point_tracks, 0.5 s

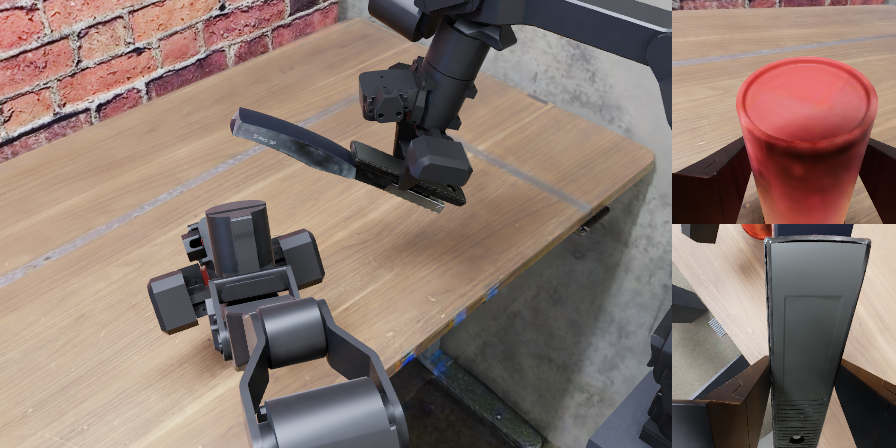R 78 -61 860, -30 72 63, -11 -68 73, 33. L -126 49 881, -26 -20 95, 93 -31 19, 55. Camera 724, 0 -76 -65
0: (443.4, 84.7, 0.784)
1: (407.4, 186.3, 0.840)
2: (399.2, 157.4, 0.879)
10: (244.7, 294.4, 0.768)
11: (260.1, 255.6, 0.889)
12: (199.8, 275.7, 0.874)

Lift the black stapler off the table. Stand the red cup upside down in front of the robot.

0: (440.0, 85.0, 0.777)
1: (400.7, 178.3, 0.844)
2: (398.2, 167.6, 0.859)
10: (250.7, 299.6, 0.772)
11: (249.9, 264.5, 0.888)
12: (221.5, 270.3, 0.881)
